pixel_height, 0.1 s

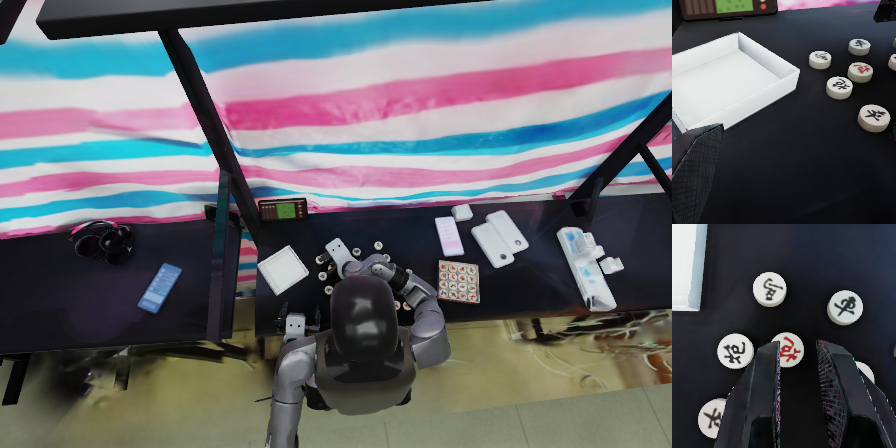R -23 994 402, -39 76 52, 80 0 60, 16. L -115 992 270, 7 29 95, 100 3 -9, 82. Camera 1071, -2 88 47, 100 2 0

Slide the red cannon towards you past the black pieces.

R333261067494500496499 L302306079
